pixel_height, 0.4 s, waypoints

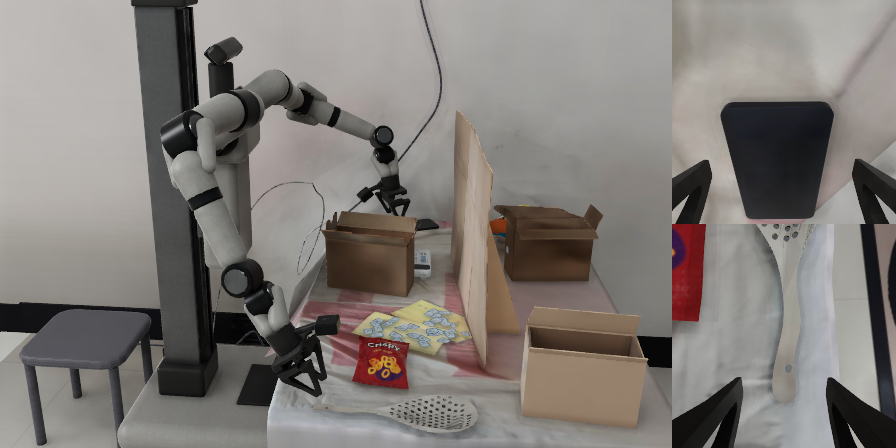R -33 764 1219, 58 81 -9, -16 0 -99, 53. L 185 776 2217, 15 99 5, -32 0 95, 89. Camera 826, 0 34 94, 100 0 0

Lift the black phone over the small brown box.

R317382062473460505502 L395220031499501499501
